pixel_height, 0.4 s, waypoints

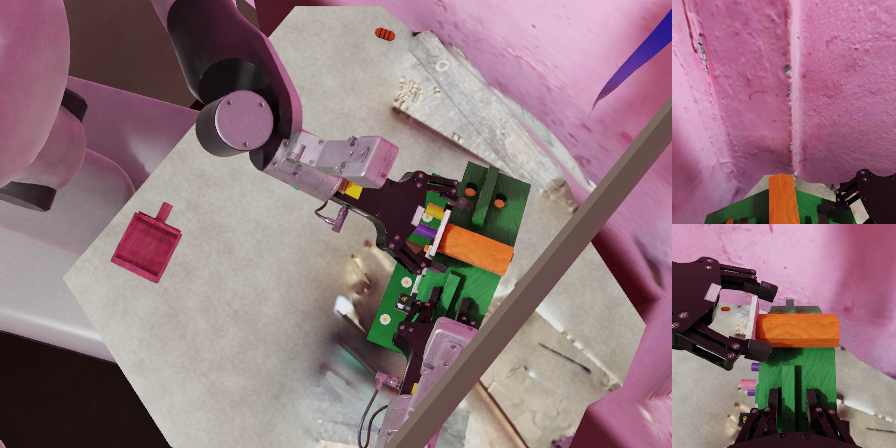R 120 1128 109, 30 50 82, 93 3 -36, 26. L 115 1082 184, 85 38 -36, -39 0 -92, 67. Camera 1343, 0 98 18, 100 0 0

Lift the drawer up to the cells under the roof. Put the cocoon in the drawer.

R421338239500500500501 L411206269501503499501
